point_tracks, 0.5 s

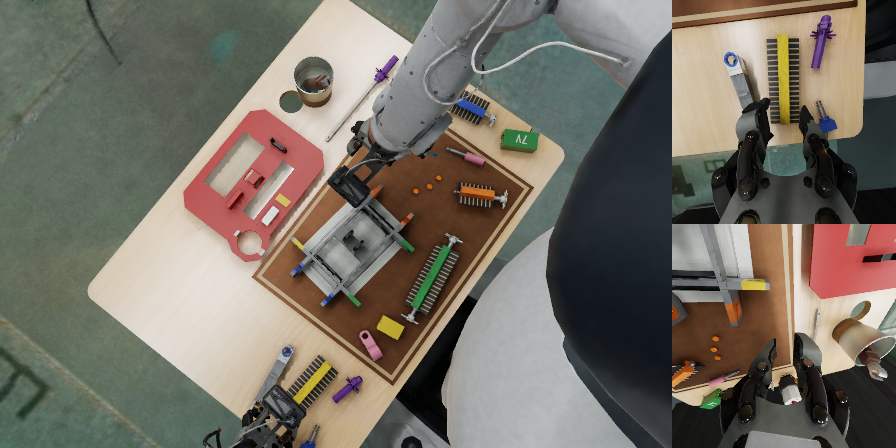R 53 -136 1068, -23 11 97, -74 -66 -10, 22. L -88 337 1011, 39 -28 88, 74 66 -12, 36. Camera 1109, 0 -17 -98
0: (384.7, 134.9, 0.952)
1: (372.7, 159.0, 1.070)
2: (356.2, 143.8, 1.065)
10: (251.5, 457.2, 0.905)
11: (297.9, 424.9, 1.007)
12: (274.8, 403.0, 1.014)

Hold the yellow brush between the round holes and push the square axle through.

0: (391.8, 106.0, 0.981)
1: (376.7, 127.1, 1.100)
2: (361.0, 112.2, 1.092)
10: (251.3, 457.0, 0.905)
11: (297.9, 424.9, 1.007)
12: (274.7, 402.8, 1.014)
